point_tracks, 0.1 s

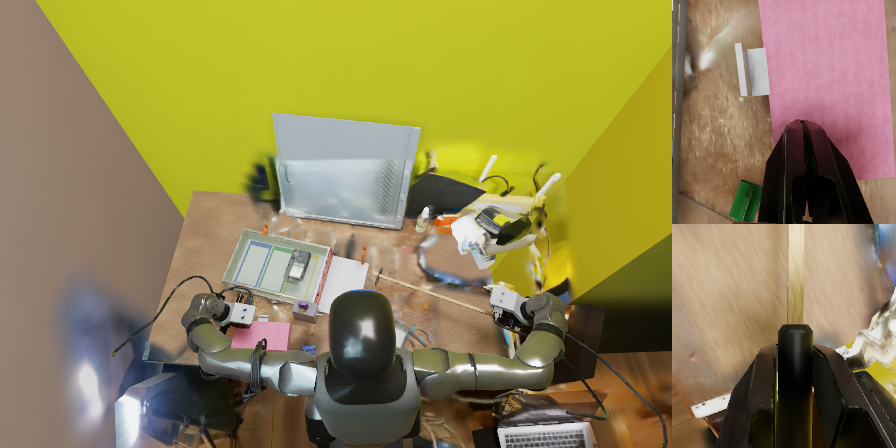R 431 246 1054, -29 35 89, 41 -79 45, 18. L -248 284 1123, 45 51 73, -17 85 -49, 0. Camera 1156, -2 -50 -87
0: (533.9, 310.3, 0.947)
1: (498.9, 324.4, 1.045)
2: (502.2, 311.3, 1.062)
10: (218.2, 310.6, 1.035)
11: (245.9, 329.3, 1.118)
12: (247.9, 322.3, 1.127)

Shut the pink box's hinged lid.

0: (533.9, 310.4, 0.947)
1: (499.7, 321.3, 1.050)
2: (501.4, 314.4, 1.059)
10: (216.9, 309.5, 1.024)
11: (245.1, 328.5, 1.107)
12: (247.2, 321.4, 1.117)
